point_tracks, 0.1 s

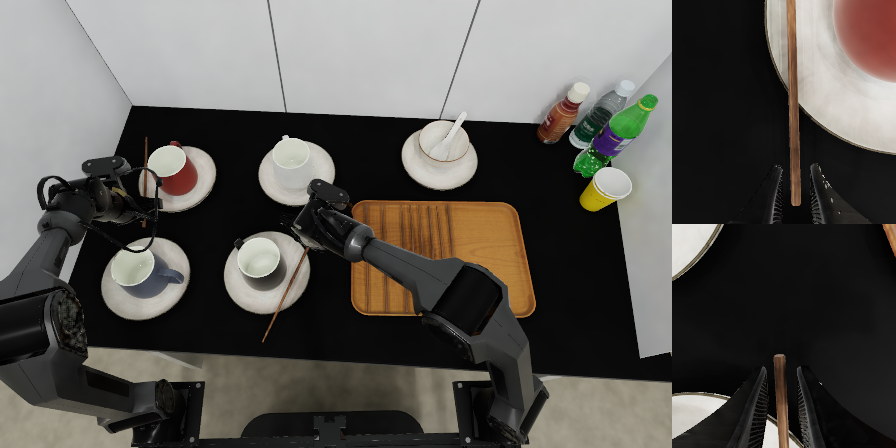R -47 26 857, -7 14 99, 90 43 1, 16. L -419 -23 869, -6 11 99, 98 -16 7, 15. Camera 832, 0 -44 -90
0: (314.9, 229.4, 0.739)
1: (305.8, 232.8, 0.857)
2: (321.4, 240.1, 0.857)
10: (111.1, 204.4, 0.750)
11: (147.2, 212.0, 0.870)
12: (130.2, 214.6, 0.867)

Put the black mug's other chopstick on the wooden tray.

0: (314.4, 231.5, 0.748)
1: (304.8, 234.2, 0.866)
2: (320.3, 241.6, 0.867)
10: (111.1, 204.3, 0.750)
11: (147.4, 211.9, 0.870)
12: (130.0, 214.5, 0.867)
